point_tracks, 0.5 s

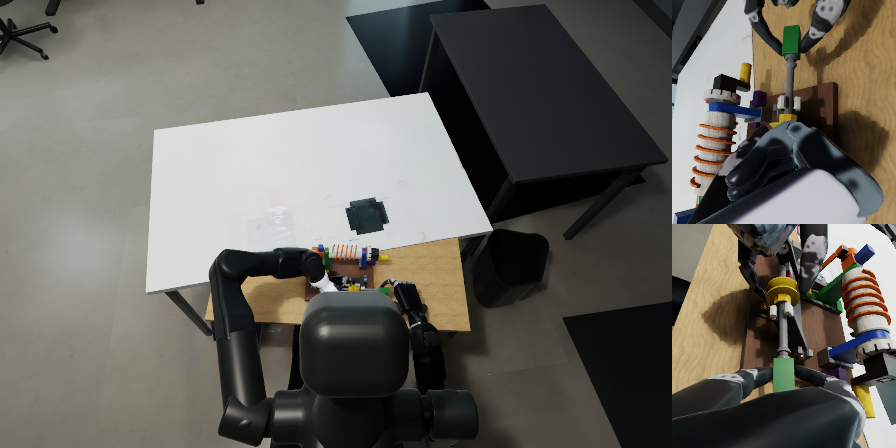R 148 212 1268, -74 -2 67, 3 -100 1, 16, tips -22 108 163, -23 145 179, -27 98 112, -47 103 114, -64 103 107. L 54 207 1270, 53 -21 82, 4 97 22, 34, tips 48 107 158, 50 165 163, 42 111 103, 62 113 95, 77 117 89. Camera 1272, 0 -52 -85
0: (414.6, 295.1, 1.187)
1: (381.8, 295.6, 1.268)
2: (382.1, 284.4, 1.268)
3: (-0.022, 0.108, 0.163)
4: (-0.023, 0.145, 0.179)
5: (-0.027, 0.098, 0.112)
6: (-0.047, 0.103, 0.114)
7: (-0.064, 0.103, 0.107)
10: (332.7, 302.4, 1.171)
11: (353.0, 296.3, 1.276)
12: (352.4, 280.6, 1.264)
13: (0.048, 0.107, 0.158)
14: (0.050, 0.165, 0.163)
15: (0.042, 0.111, 0.103)
16: (0.062, 0.113, 0.095)
17: (0.077, 0.117, 0.089)

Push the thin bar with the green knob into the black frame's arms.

0: (407.3, 294.6, 1.187)
1: (374.9, 292.6, 1.267)
2: (375.1, 286.3, 1.267)
10: (332.7, 302.3, 1.171)
11: (352.8, 291.4, 1.272)
12: (352.6, 285.5, 1.268)
